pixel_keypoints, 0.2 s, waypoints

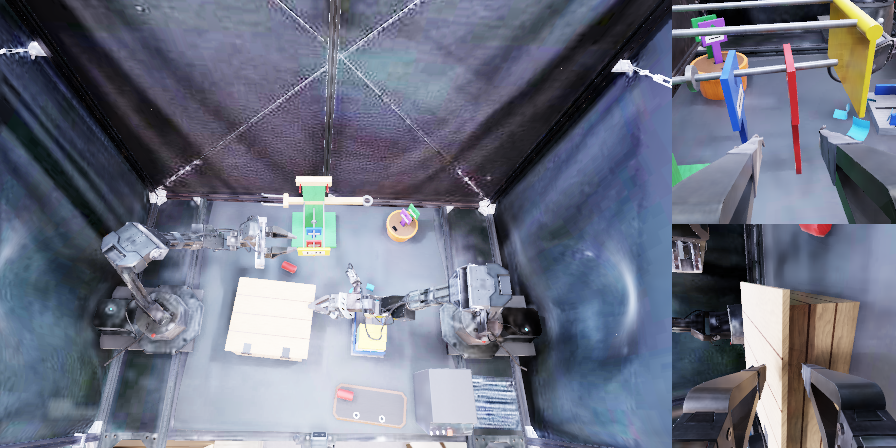R -65 246 1142, -95 5 32, 31 42 85, 30. L -129 57 1152, 99 3 13, 3 90 -43, 29. Camera 1229, 5 -42 -91

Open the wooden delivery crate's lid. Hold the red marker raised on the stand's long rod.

R516624491474621492479625485 L426530503466541505467522501
